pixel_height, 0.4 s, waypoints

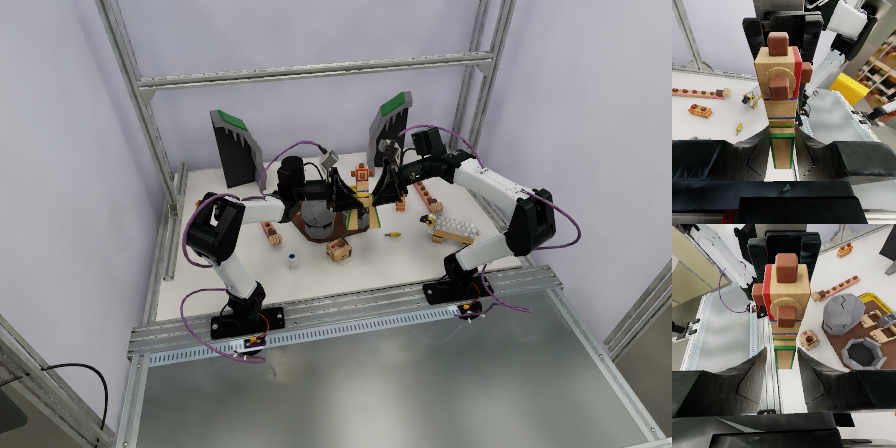R 102 735 879, -95 30 -13, -5 29 96, 44. L 60 742 880, 100 -3 4, 3 -29 -96, 31. Camera 999, 0 69 73, 100 0 0

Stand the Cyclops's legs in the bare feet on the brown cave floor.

R378198263500501499502 L359200256500501499469
